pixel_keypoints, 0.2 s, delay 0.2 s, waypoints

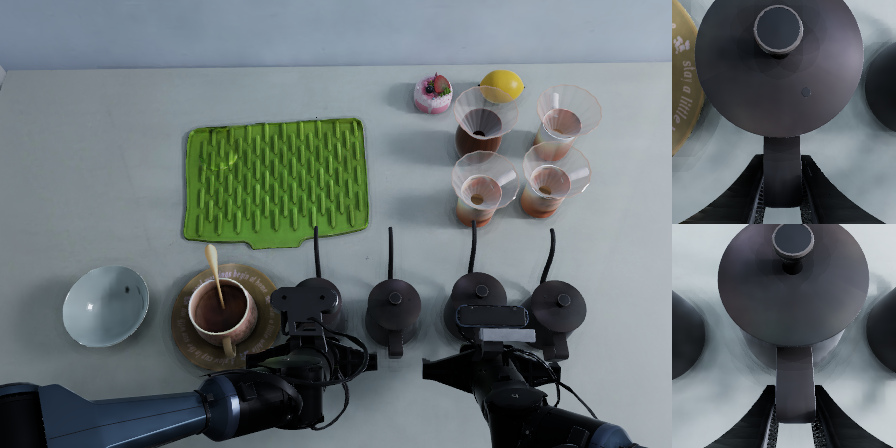R 194 169 781, 8 -13 99, 100 1 -8, 17. L -27 173 800, 4 3 100, 100 -1 -4, 17. Camera 862, -4 -44 -90

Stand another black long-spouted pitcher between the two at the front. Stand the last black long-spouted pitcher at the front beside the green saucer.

R658747509633691506648691508 L473716502488688502473688501
